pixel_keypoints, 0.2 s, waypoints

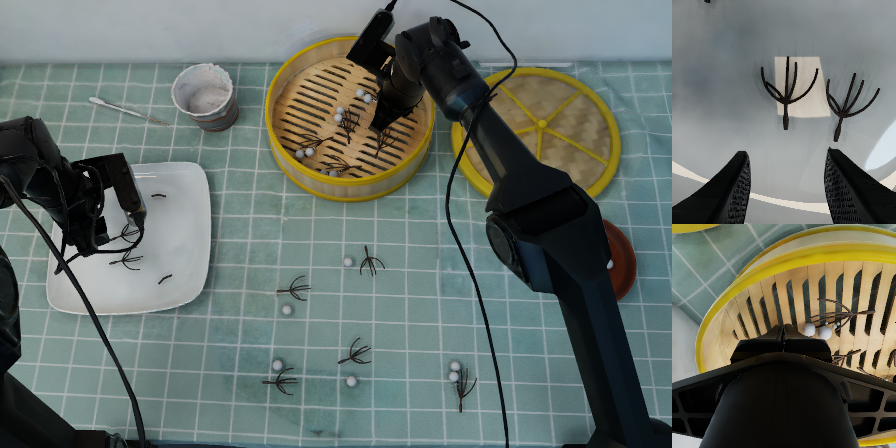R 86 -180 938, -9 13 99, -56 81 -16, 2. L -340 3 865, 3 38 92, 41 84 -36, 38. Camera 855, -3 -38 -92

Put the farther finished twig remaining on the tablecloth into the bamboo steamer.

R575281505560316504555328505 L224448500267531499256475501
